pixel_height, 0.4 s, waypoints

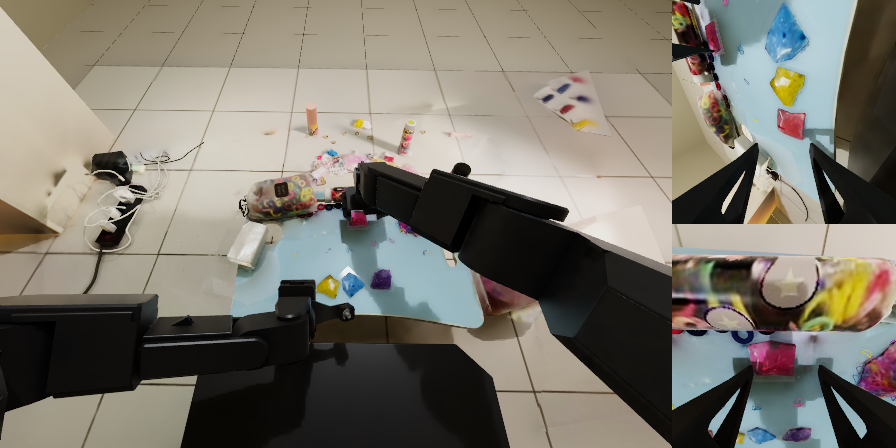R 80 624 400, -1 100 2, 100 1 8, 75. L -71 584 168, -2 81 58, 1 58 -81, 59. Base. Camera 646, 1 86 52, 100 -1 0

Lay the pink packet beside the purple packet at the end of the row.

R363216024501498500501 L302296062500500500501 B500500500
